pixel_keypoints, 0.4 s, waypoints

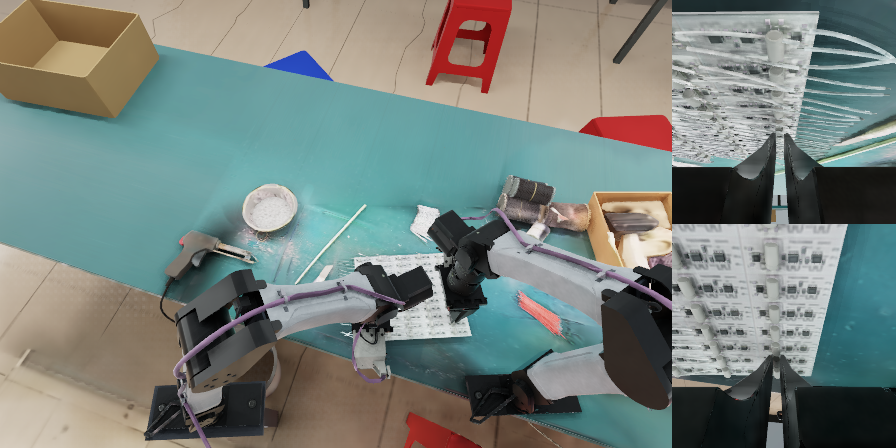R 251 195 783, 1 55 84, 100 -4 2, 6. L 63 160 807, -2 31 95, -100 4 -3, 6. Camera 815, -2 -49 -87

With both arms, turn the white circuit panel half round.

R633607509613635512622635512 L532599510522610509531610509
